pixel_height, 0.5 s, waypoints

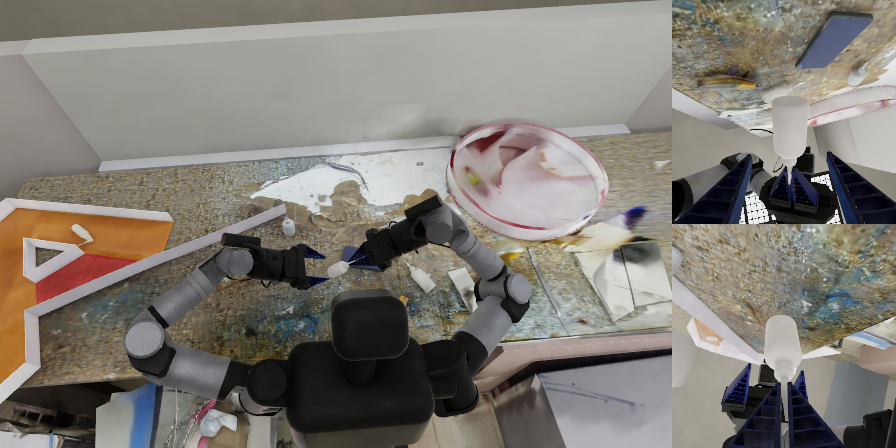R 28 958 524, -77 64 -5, 32 30 -90, 7. L -55 978 515, 78 59 21, -14 -17 98, 66. Camera 1166, -2 82 57, 100 2 0

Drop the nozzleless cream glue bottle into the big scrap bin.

R352262207500500500493 L339270157500500500496
